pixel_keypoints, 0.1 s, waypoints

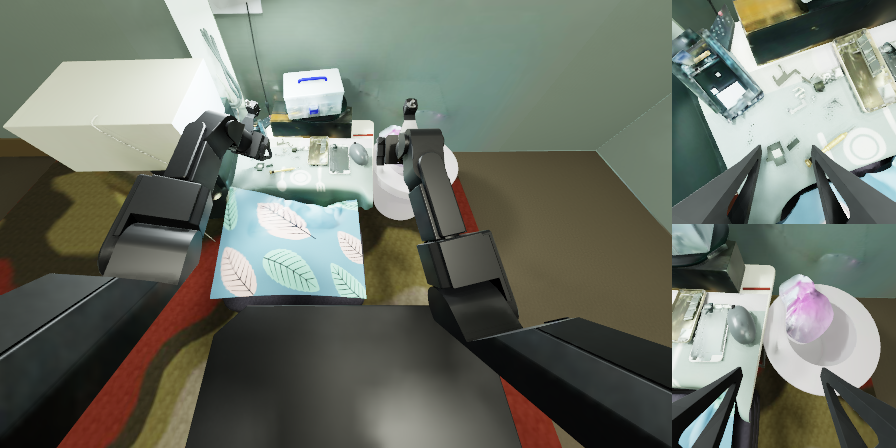R 168 -193 584, 1 -22 98, 100 -1 -1, 87. L -231 -220 657, 20 3 98, 93 31 -20, 57. Base. Camera 514, -1 -50 -87

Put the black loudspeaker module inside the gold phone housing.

R576388500540396500582395500 L401372510437401507414391509 B500500500
